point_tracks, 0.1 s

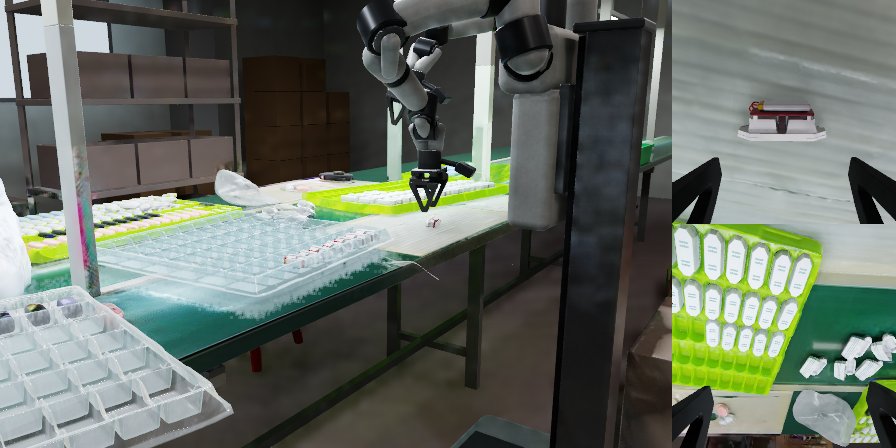R 179 -279 1594, -22 92 33, -54 17 -82, 89. L 228 -47 1459, 2 98 21, -41 19 -89, 75. Camera 304, -1 -98 -20
0: (414.5, 75.6, 1.554)
1: (411.5, 119.8, 1.639)
2: (393.3, 120.8, 1.549)
10: (429.7, 156.0, 1.434)
11: (423.6, 208.2, 1.416)
12: (433.9, 201.8, 1.501)

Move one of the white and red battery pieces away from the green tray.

0: (413.9, 76.4, 1.553)
1: (411.2, 120.7, 1.637)
2: (392.9, 121.6, 1.548)
10: (430.1, 156.8, 1.435)
11: (423.9, 209.0, 1.416)
12: (434.6, 202.6, 1.502)
